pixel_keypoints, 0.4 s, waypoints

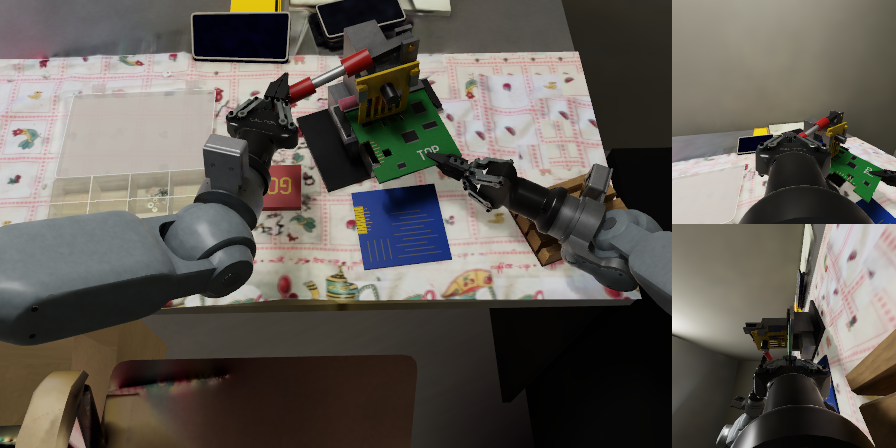R 139 -97 953, -88 -42 21, -1 48 88, 4. L -68 -196 887, 23 -76 60, 97 21 -11, 2. Camera 876, 0 -47 -88

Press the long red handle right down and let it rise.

R673452500597394502594406498 L425380510461293509442288510
